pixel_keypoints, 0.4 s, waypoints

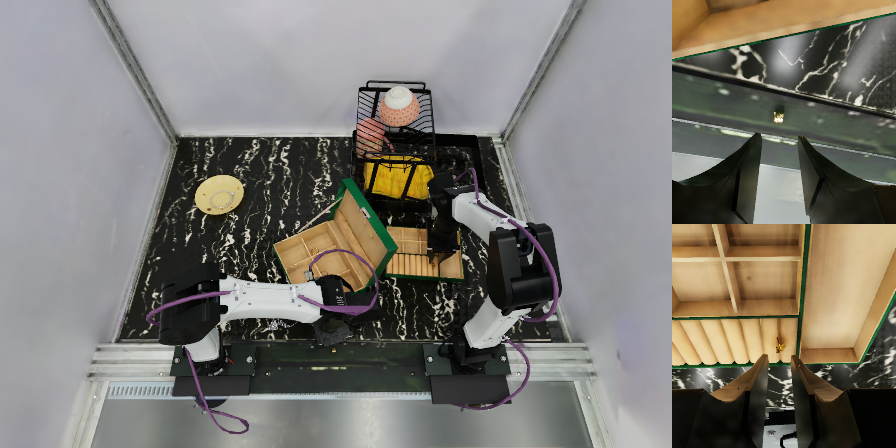R 269 93 989, 2 47 88, 100 6 -6, 20. L -8 281 879, -4 39 92, 97 -22 13, 30. Camera 955, -1 -51 -86

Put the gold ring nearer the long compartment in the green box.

R608528508589555507607557507 L500675532509677528486686527
